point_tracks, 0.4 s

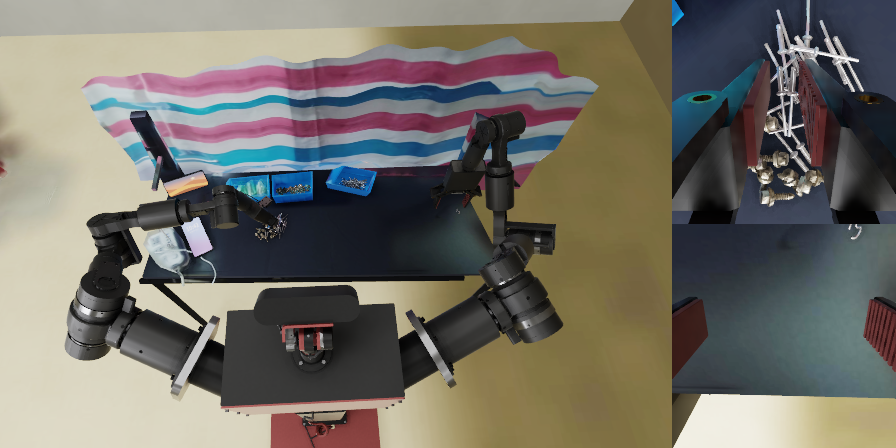R 365 -59 1319, 0 47 88, 100 -4 3, 86. L -220 -15 1420, 21 20 96, 77 57 -28, 17. Camera 1288, 1 -45 -89
0: (459.1, 185.2, 1.213)
1: (432.9, 206.3, 1.317)
2: (465.4, 205.0, 1.320)
10: (259.0, 212.1, 1.305)
11: (276.4, 222.9, 1.415)
12: (268.6, 216.8, 1.426)

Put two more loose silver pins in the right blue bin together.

0: (459.1, 185.2, 1.213)
1: (432.9, 206.4, 1.318)
2: (465.4, 205.0, 1.320)
10: (259.4, 212.0, 1.307)
11: (277.0, 222.8, 1.416)
12: (268.9, 216.5, 1.427)
